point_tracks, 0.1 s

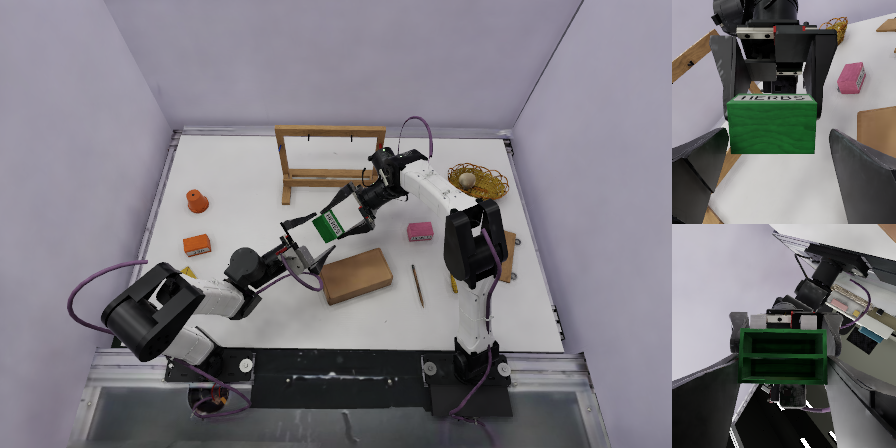R -3 -5 902, -82 50 27, 54 84 8, 64. L -34 19 887, 84 -53 13, 52 85 7, 86. Camera 974, 1 -50 -87
0: (377.6, 195.8, 0.870)
1: (325.4, 207.3, 0.899)
2: (344.3, 236.7, 0.905)
10: (277.5, 259.7, 0.871)
11: (333.2, 251.2, 0.891)
12: (309.5, 212.9, 0.883)

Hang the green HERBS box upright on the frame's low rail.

0: (381.3, 190.9, 0.858)
1: (331.0, 205.8, 0.896)
2: (347.7, 229.6, 0.904)
10: (263.0, 267.3, 0.864)
11: (319.3, 257.6, 0.886)
12: (294.3, 219.3, 0.880)
